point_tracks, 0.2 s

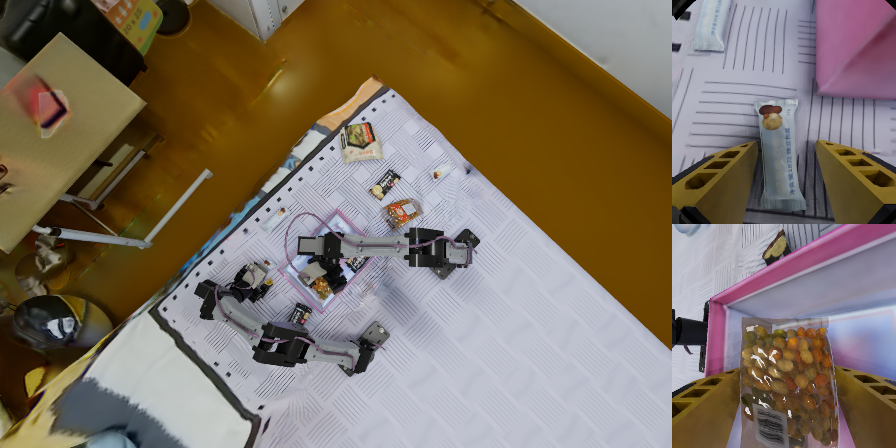R -36 190 997, -13 73 67, -63 -58 52, 85. L -261 181 1049, 39 -32 86, 77 62 -11, 60. Camera 1085, 0 -12 -99
0: (329.3, 257.1, 0.917)
1: (334.9, 291.6, 0.970)
2: (315.9, 270.3, 1.024)
10: (239.2, 293.2, 0.945)
11: (270.4, 282.6, 1.044)
12: (253.5, 268.1, 1.053)

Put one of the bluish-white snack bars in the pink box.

0: (329.0, 259.1, 0.931)
1: (333.0, 292.0, 0.986)
2: (315.8, 273.0, 1.034)
10: (239.9, 293.0, 0.953)
11: (270.3, 281.8, 1.053)
12: (253.1, 267.6, 1.060)
